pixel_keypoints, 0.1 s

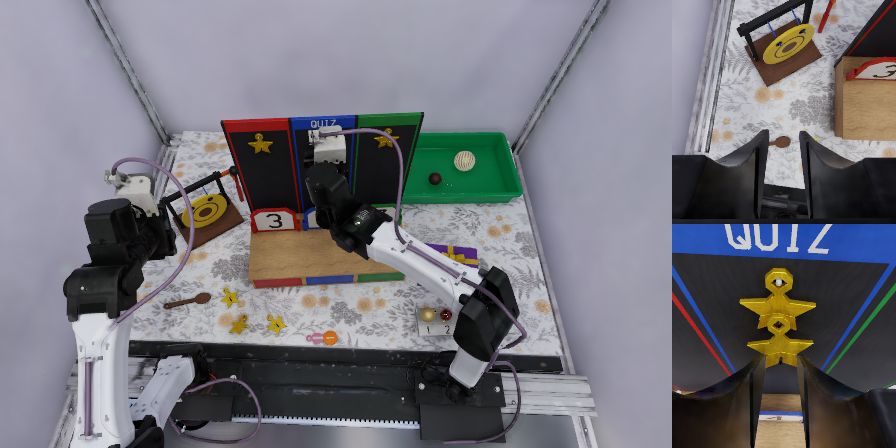R -20 -134 860, -7 -77 63, 100 -9 0, 29. L -348 20 794, -9 -41 91, 99 -8 6, 28. Camera 999, 1 -51 -86

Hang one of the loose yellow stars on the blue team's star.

R494469504482409503499407503 L308558500339513500318516500
